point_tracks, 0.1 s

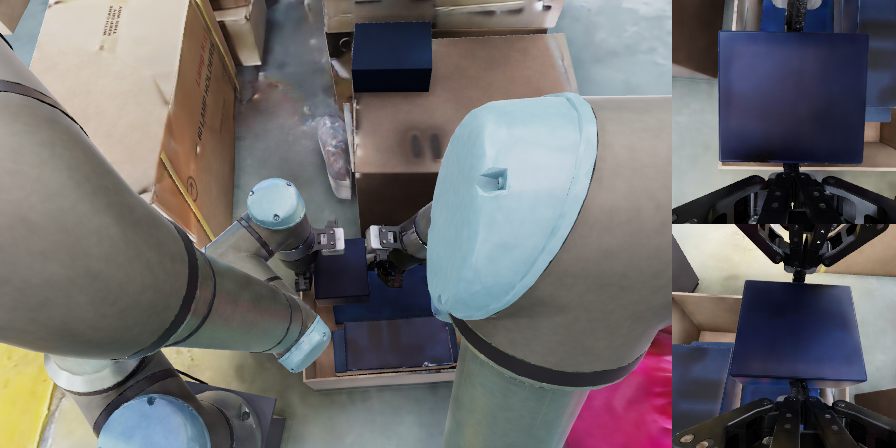R 78 87 880, -38 36 85, -6 -93 37, 2. L -57 97 883, 10 41 90, 6 90 -42, 0. Camera 1058, -9 -41 -91
0: (404.6, 248.1, 0.778)
1: (374.7, 271.7, 0.876)
2: (373.7, 261.4, 0.884)
10: (297.7, 250.5, 0.775)
11: (308.6, 276.1, 0.879)
12: (308.2, 266.8, 0.888)

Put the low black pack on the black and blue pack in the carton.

0: (402.2, 253.8, 0.796)
1: (373.1, 276.2, 0.894)
2: (372.1, 266.0, 0.902)
10: (300.2, 253.6, 0.793)
11: (311.7, 278.2, 0.897)
12: (311.5, 269.1, 0.906)
